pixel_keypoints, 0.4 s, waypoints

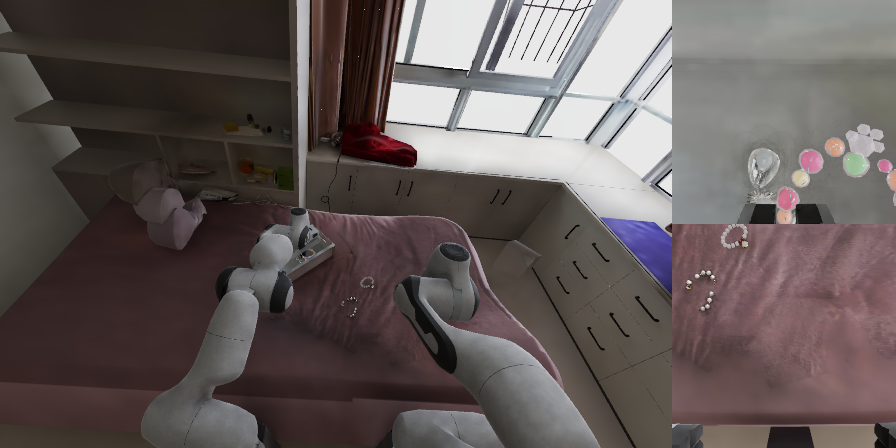R 269 256 874, -4 68 73, 100 7 0, 78. L -166 152 1377, -2 73 68, 76 -43 49, 9. Camera 1148, 3 -71 -71

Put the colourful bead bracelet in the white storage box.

L465522504471542510462550503
